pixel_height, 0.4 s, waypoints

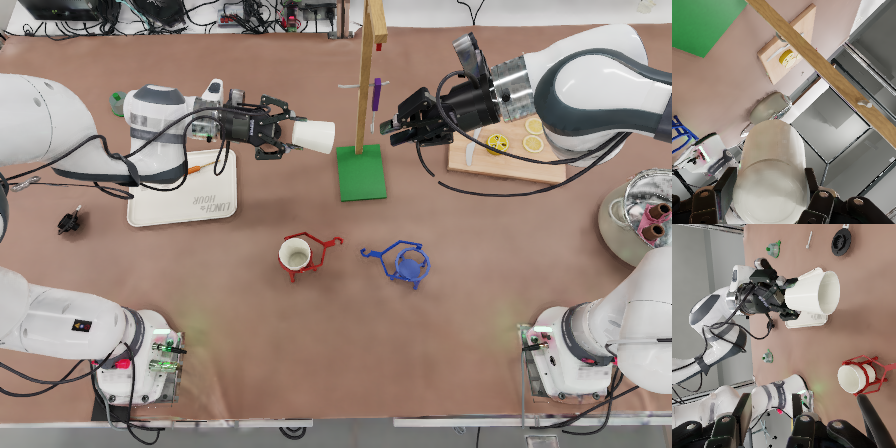R 92 597 394, -85 53 -2, 53 85 -2, 34. L -86 757 504, 97 25 -2, 19 -68 71, 55. Camera 1045, -1 93 36, 100 1 0

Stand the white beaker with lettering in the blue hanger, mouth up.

R389135446503499502499 L328147331497497447460
